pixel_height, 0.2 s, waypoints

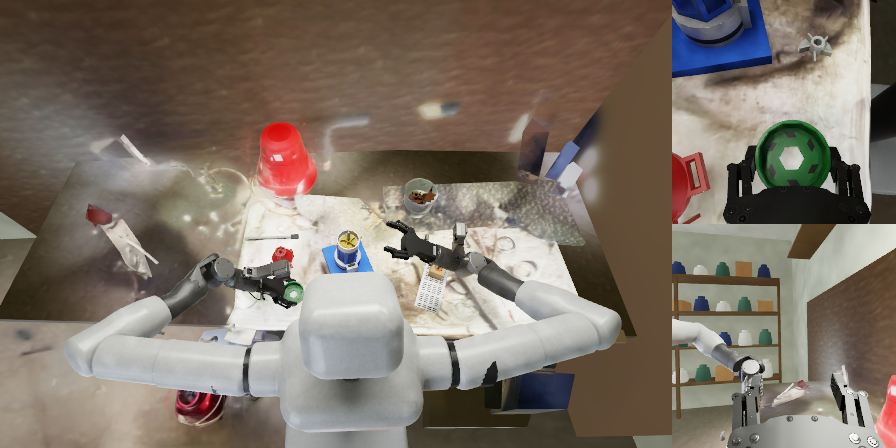R 135 818 457, -90 -42 14, 16 0 99, 68. L -146 1085 404, 70 71 6, 11 -3 -99, 70. Camera 1135, -1 86 52, 100 1 0

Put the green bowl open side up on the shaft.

R390236318500500500501 L293284110503497500459
